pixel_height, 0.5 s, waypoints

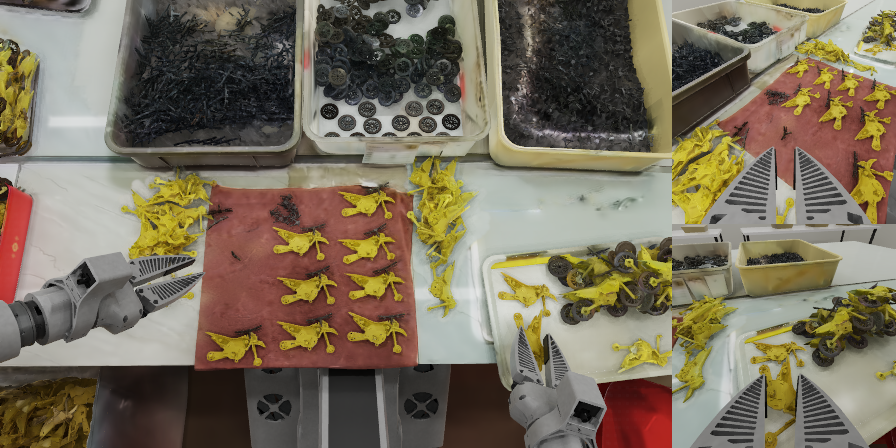R 342 784 37, 21 64 74, 96 1 -28, 39. L -246 739 148, 56 72 41, 58 0 -81, 23. Camera 830, 0 95 30, 100 0 0

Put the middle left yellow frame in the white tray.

R530340026500498500461 L211260081500493500502
